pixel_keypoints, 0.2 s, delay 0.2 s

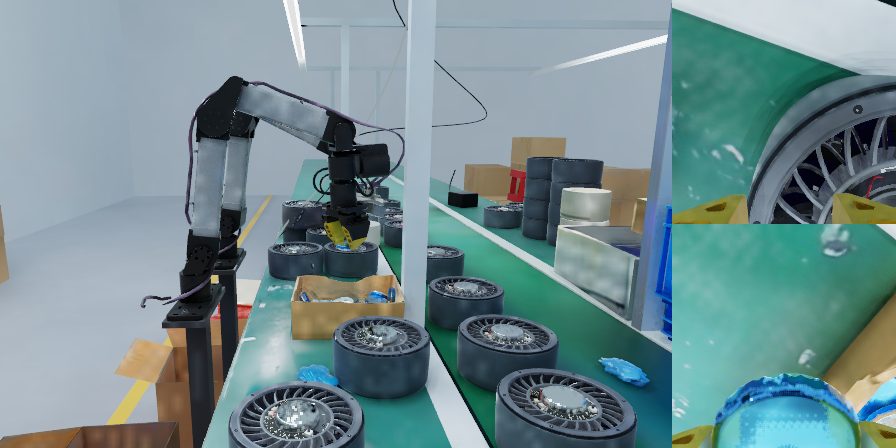R 23 40 1045, 7 97 22, 60 14 -79, 45. L 48 16 1316, 23 93 28, 39 18 -90, 30. Camera 369, 0 -98 -19

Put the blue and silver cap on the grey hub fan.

R509446545504520541520526548 L478408494497473472489468504
